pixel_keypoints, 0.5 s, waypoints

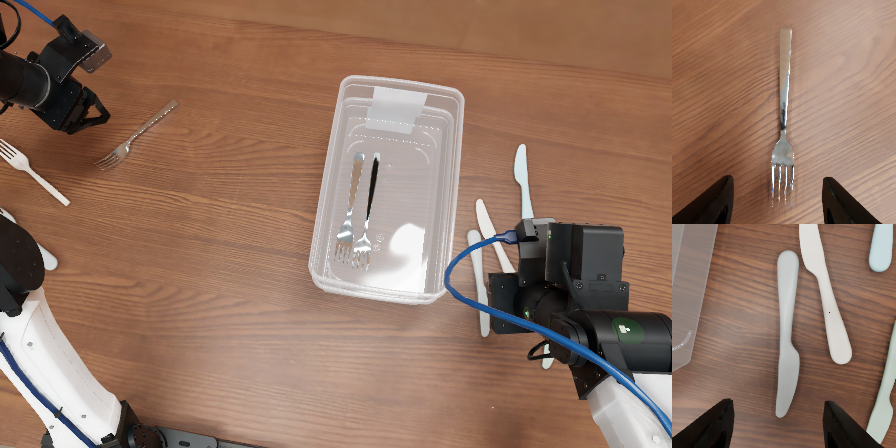R 229 88 630, -2 -5 100, 100 -5 2, 45. L -371 -176 718, 24 3 97, 77 60 -21, 44. Camera 754, 0 -31 -95

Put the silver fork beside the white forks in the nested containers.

R713630500645600500697596500 L257339676320381650293348649
